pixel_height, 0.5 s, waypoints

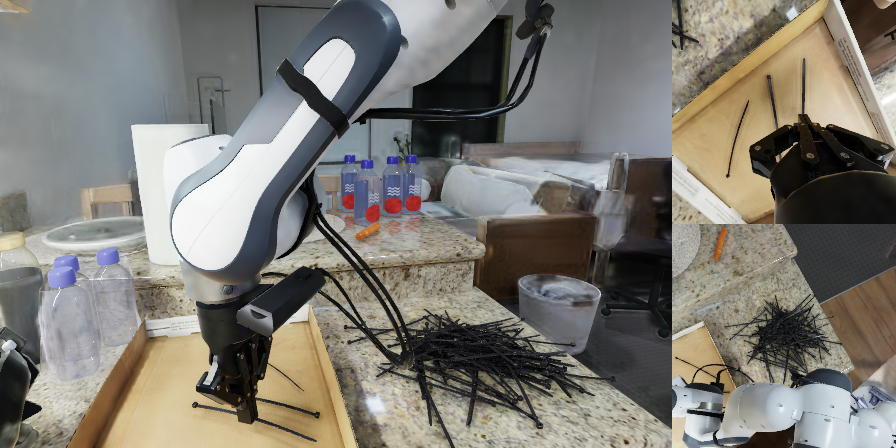R -121 363 443, 9 100 -3, -37 0 -93, 3. Camera 399, 0 25 97, 100 1 0

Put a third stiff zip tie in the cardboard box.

R242418025500501502497
